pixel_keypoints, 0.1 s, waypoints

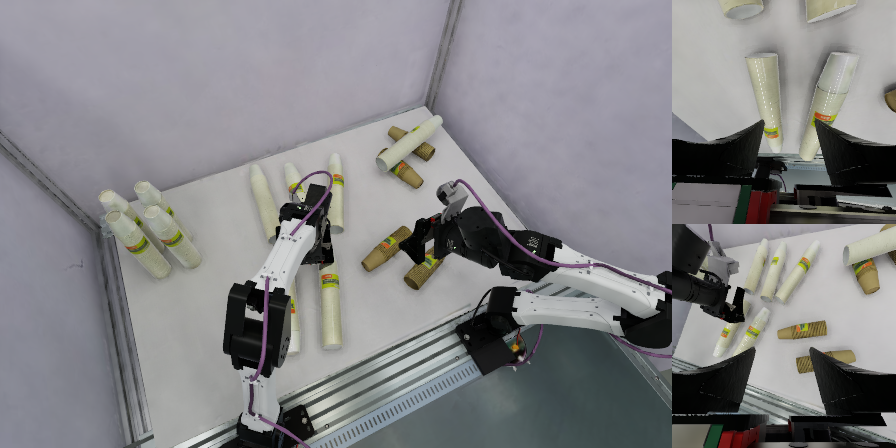R 182 29 892, -62 -31 72, 78 -34 53, 84. L -83 105 993, -17 31 94, 98 -6 20, 80. Camera 1002, 0 -51 -86

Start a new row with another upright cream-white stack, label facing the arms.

R624548498563532498595506501 L488546507508575489471579505
